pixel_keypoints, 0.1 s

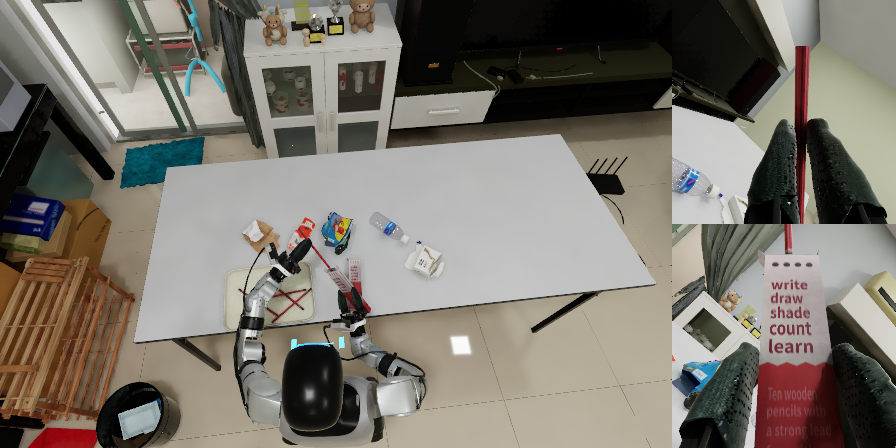R 35 209 1096, -25 -97 6, 74 -23 -64, 42. L -82 55 1027, 68 -73 3, 30 24 -93, 5. Camera 1185, 0 -54 -84

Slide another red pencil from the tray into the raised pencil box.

R521658500509602488514600512 L450587512480544516478541508
